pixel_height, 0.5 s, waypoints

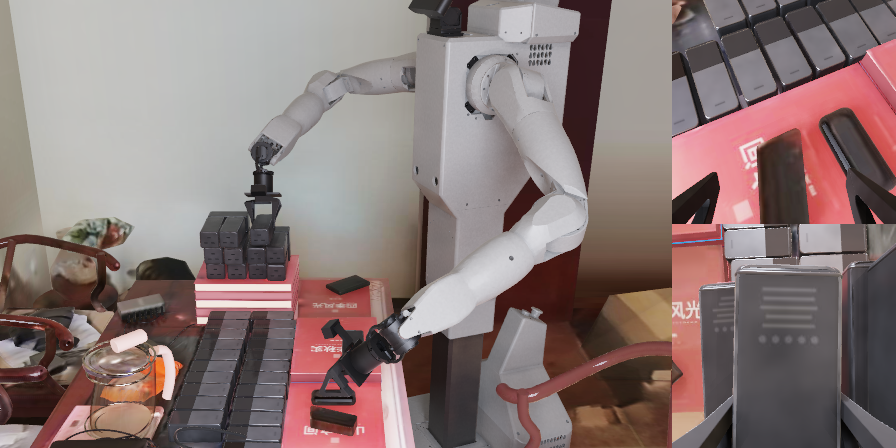R -215 727 1994, 1 90 -43, -100 3 4, 55. L -7 837 1319, -63 71 30, 42 -1 91, 78. Camera 996, 0 34 94, 100 0 0

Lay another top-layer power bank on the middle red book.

R260214299499500503460 L333381159500500500501
